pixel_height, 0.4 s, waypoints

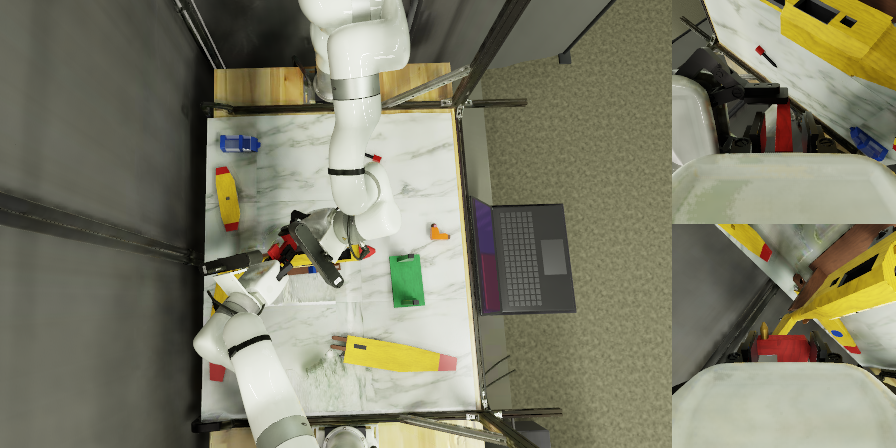R -110 1058 144, -76 64 -9, 50 50 -71, 53. L -124 1045 112, 41 58 70, -77 64 -9, 32. Camera 1284, 0 98 17, 100 0 0

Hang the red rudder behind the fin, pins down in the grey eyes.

R291241226500500500460 L284253238500500500495
